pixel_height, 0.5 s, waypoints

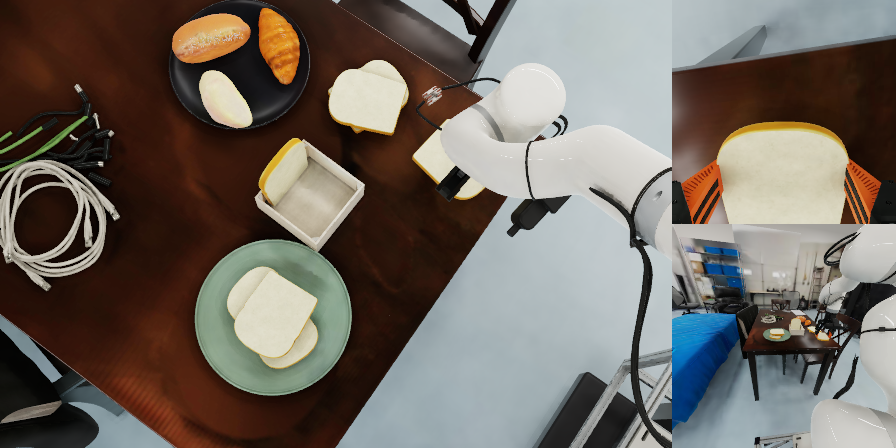R 218 1383 445, -6 100 6, -68 0 -74, 97. Camera 1429, 0 97 25, 100 0 0

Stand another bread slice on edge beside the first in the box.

R449144080535440503498
